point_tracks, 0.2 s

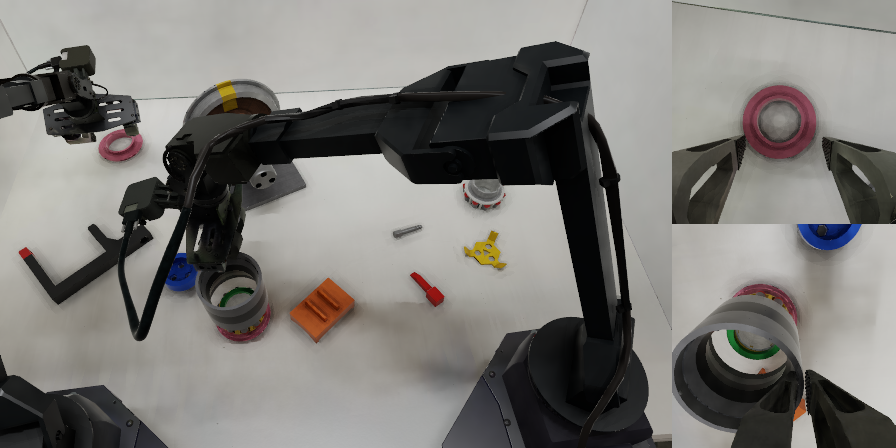R -147 37 675, 0 57 82, 3 -82 57, 4. L -423 -170 911, -9 14 99, 98 -17 12, 67. Camera 715, -1 -56 -83
0: (213.1, 198.2, 0.576)
1: (230.1, 258.0, 0.668)
2: (232.7, 243.5, 0.682)
10: (85.9, 111.1, 0.793)
11: (136.0, 130.9, 0.916)
12: (88.7, 137.9, 0.906)

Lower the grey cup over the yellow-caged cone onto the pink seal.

0: (211.7, 200.2, 0.583)
1: (229.6, 258.0, 0.675)
2: (231.7, 245.9, 0.687)
10: (85.9, 111.2, 0.793)
11: (136.1, 130.9, 0.916)
12: (88.6, 138.0, 0.906)
